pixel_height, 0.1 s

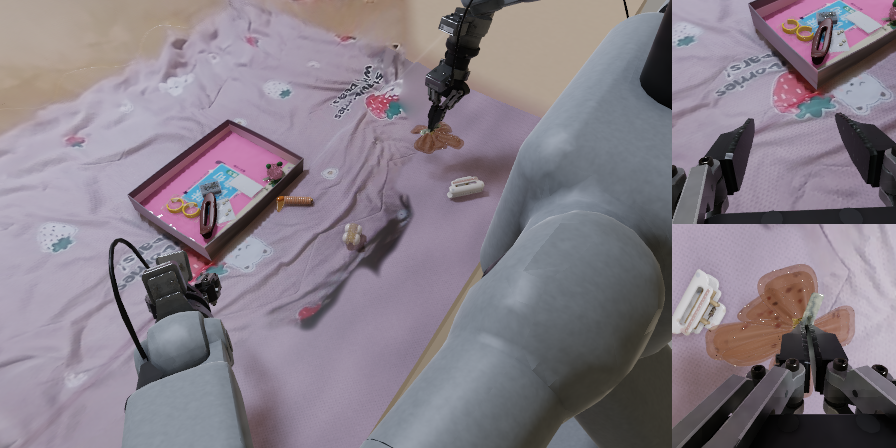R 212 761 860, -23 94 -25, -74 0 68, 6. L -247 719 435, -28 67 69, 92 0 38, 60. Camera 858, 0 79 61, 100 0 0

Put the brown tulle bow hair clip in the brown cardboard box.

R403131100500519500494 L184284139500500500501
